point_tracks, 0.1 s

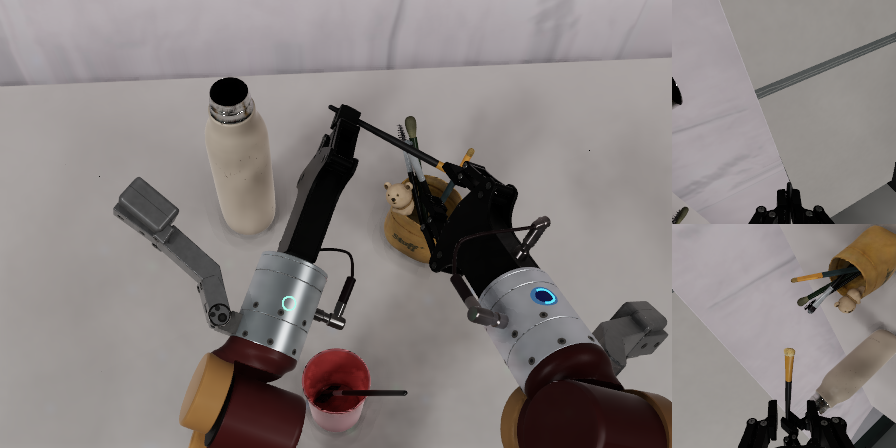R 91 -30 652, -27 -59 76, -48 76 43, 26. L 10 -94 670, 32 -90 29, 30 -19 -93, 4. Camera 782, 0 -53 -85
0: (506.9, 280.5, 0.561)
1: (459.4, 166.3, 0.643)
2: (429.9, 208.9, 0.662)
10: (301.4, 241.3, 0.636)
11: (352.1, 110.4, 0.659)
12: (343.3, 119.3, 0.681)

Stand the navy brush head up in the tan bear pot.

0: (508.3, 281.8, 0.561)
1: (460.8, 167.5, 0.643)
2: (430.8, 210.6, 0.662)
10: (302.0, 242.9, 0.636)
11: (352.1, 113.2, 0.662)
12: (344.6, 120.5, 0.680)
